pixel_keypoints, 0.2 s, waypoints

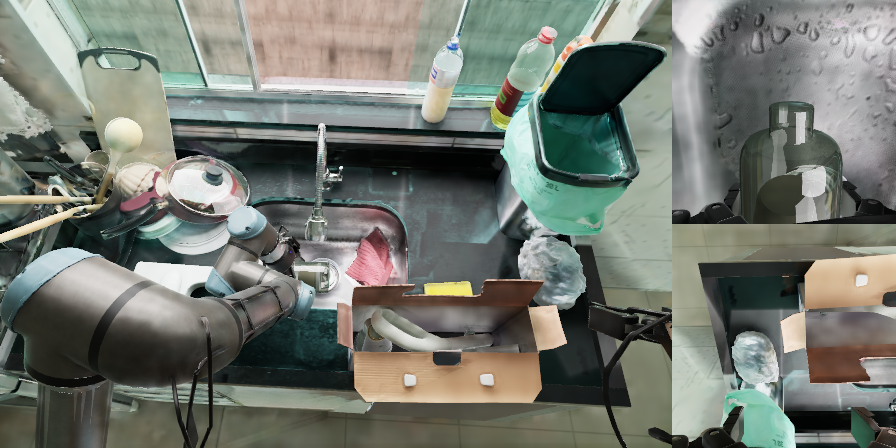R 383 117 563, 4 0 100, -100 -6 4, 87. L -98 140 1155, 31 46 83, 6 -88 47, 77. Camera 1135, 0 -47 -88

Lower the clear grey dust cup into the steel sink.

R858668500 L446551500466549502462606498
